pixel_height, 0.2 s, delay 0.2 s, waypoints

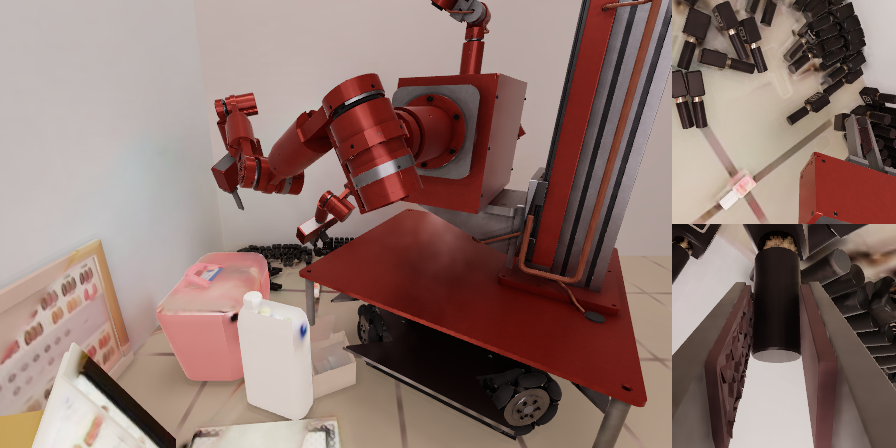R -85 495 1165, -18 74 64, -75 32 -58, 15. L -273 272 1009, 4 86 51, 46 -47 76, 94. Camera 611, 0 34 94, 100 0 0

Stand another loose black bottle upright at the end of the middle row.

R320235114500555541485 L250195340499499500500
